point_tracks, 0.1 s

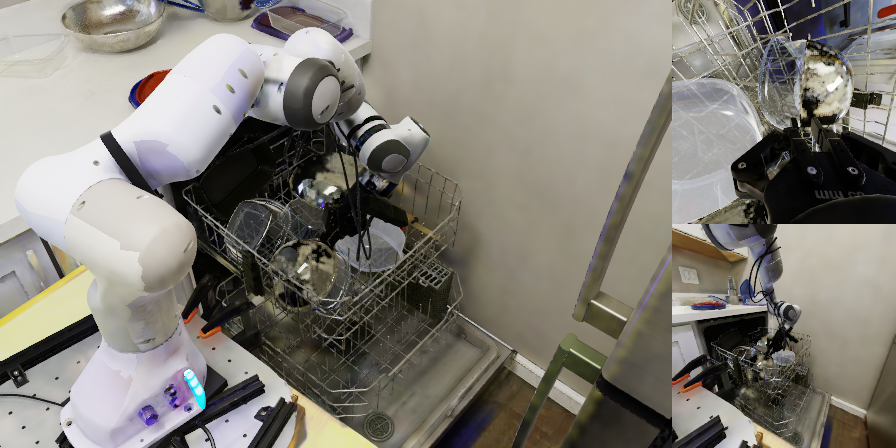R -17 36 1391, -58 71 39, -74 -27 -61, 25. Camera 711, -1 -73 -68
0: (358.8, 202.9, 1.344)
1: (335.8, 241.4, 1.405)
2: (321.9, 236.6, 1.378)

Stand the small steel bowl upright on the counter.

0: (358.8, 203.0, 1.344)
1: (335.4, 241.4, 1.404)
2: (322.3, 236.9, 1.378)
